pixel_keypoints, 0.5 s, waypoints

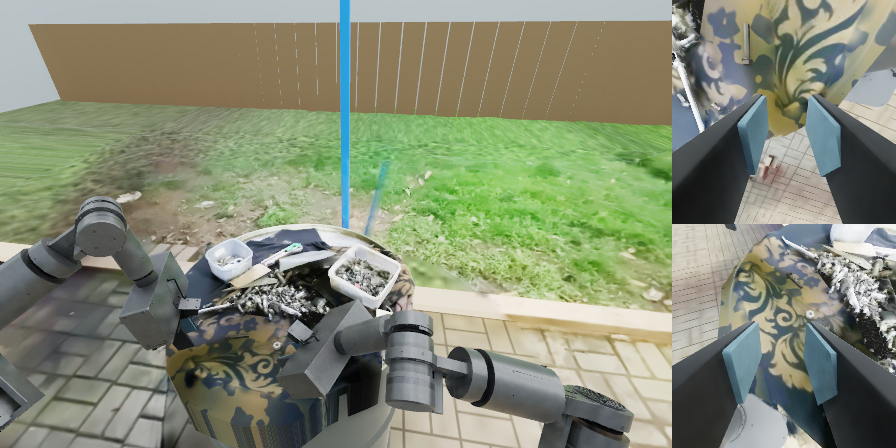R -77 237 577, -59 41 69, 51 -47 72, 33. L -291 215 620, 17 82 55, 21 52 -83, 30. Base. Camera 612, 0 -85 -53

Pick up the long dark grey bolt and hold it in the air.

R496681500449711504465681497 L321601500348679504353652496 B522488504
